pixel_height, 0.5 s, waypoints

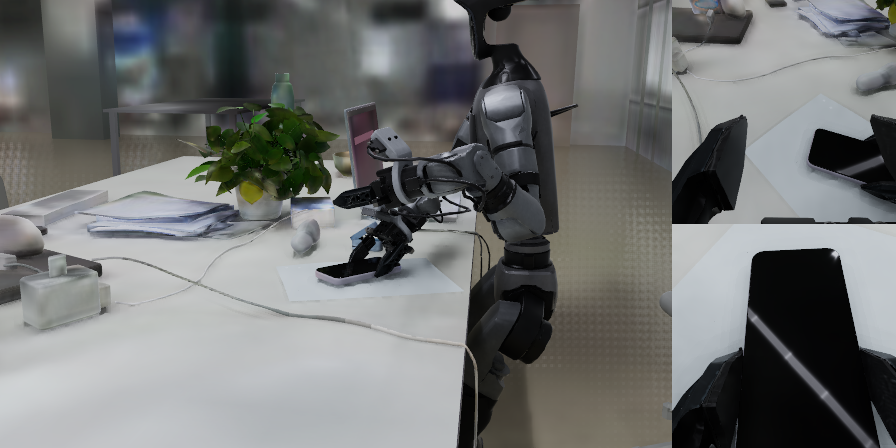R 54 358 1246, -63 60 -50, -61 2 79, 71. L 29 203 1121, -79 29 54, 55 -5 83, 80. Camera 373, 0 22 98, 100 0 0

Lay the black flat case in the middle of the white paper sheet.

R368271009499497498509
